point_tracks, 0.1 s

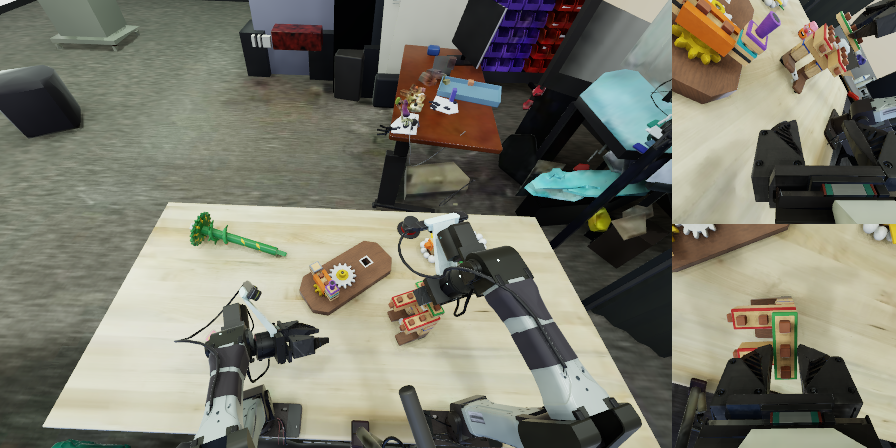R 242 189 718, -10 42 90, 95 -23 22, 31. L -47 277 714, 91 -6 41, 41 -3 -91, 57. Camera 865, 2 -63 -78
0: (452.9, 288.0, 0.610)
1: (421.7, 300.9, 0.713)
2: (439.1, 295.1, 0.724)
10: (270.1, 343.7, 0.665)
11: (323.0, 337.7, 0.679)
12: (312.5, 328.0, 0.749)

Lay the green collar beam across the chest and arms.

0: (452.5, 290.7, 0.616)
1: (426.8, 301.3, 0.722)
2: (433.6, 299.1, 0.727)
10: (270.1, 343.6, 0.665)
11: (323.1, 337.7, 0.679)
12: (312.4, 327.9, 0.750)
